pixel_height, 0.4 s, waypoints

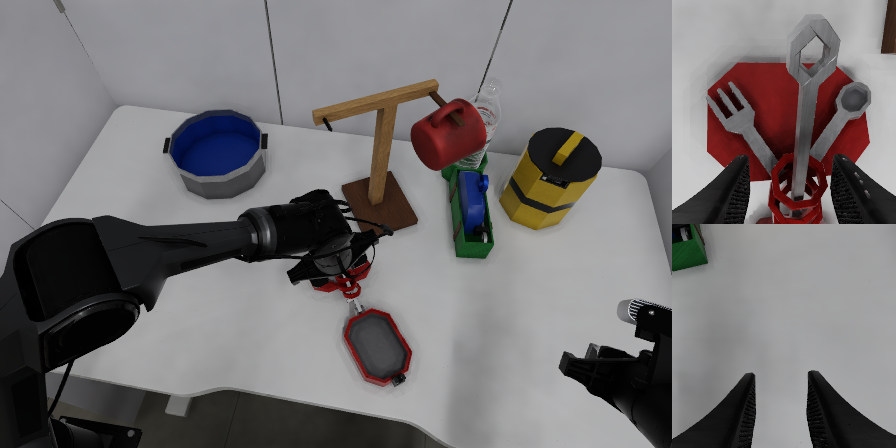R 322 512 134, 20 79 59, 95 0 -32, 25. L 3 642 317, 11 97 21, 89 -18 41, 42. Camera 716, 0 85 53, 100 0 0

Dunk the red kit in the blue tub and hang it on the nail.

R609359204500500500501 L335268102507503492494
